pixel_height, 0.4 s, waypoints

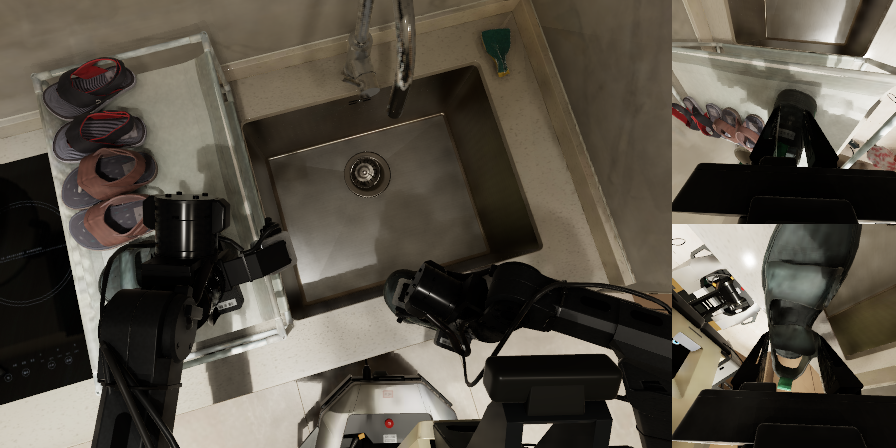R 209 747 -38, 2 100 -1, 34 1 94, 56. L -135 604 44, -3 95 30, 29 29 -91, 27. Camera 1054, 3 99 15, 100 -3 0

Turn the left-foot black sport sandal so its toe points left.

R445312311503465500460 L222256450500500500499
